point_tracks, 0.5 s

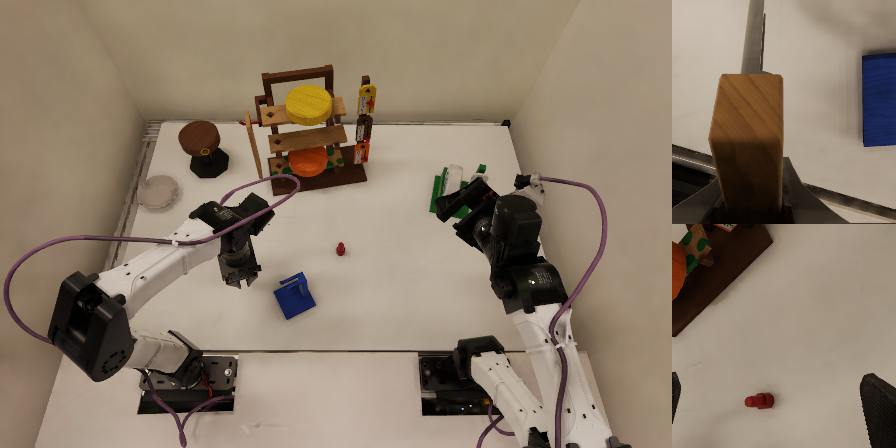R 241 -26 811, -6 -57 82, 77 50 40, 82. L -209 127 904, -14 35 93, 94 -23 23, 15. Camera 964, 1 -50 -86
0: (476.9, 247.9, 0.712)
1: (439.2, 197.7, 0.790)
2: (472.2, 223.9, 0.832)
10: (238.5, 267.0, 0.793)
11: (250.5, 278.5, 0.908)
12: (235.1, 282.6, 0.900)

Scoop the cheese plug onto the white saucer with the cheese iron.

0: (476.9, 247.8, 0.712)
1: (439.2, 197.6, 0.790)
2: (472.2, 223.9, 0.831)
10: (234.8, 253.7, 0.817)
11: (231.3, 255.5, 0.931)
12: (222.4, 254.5, 0.924)
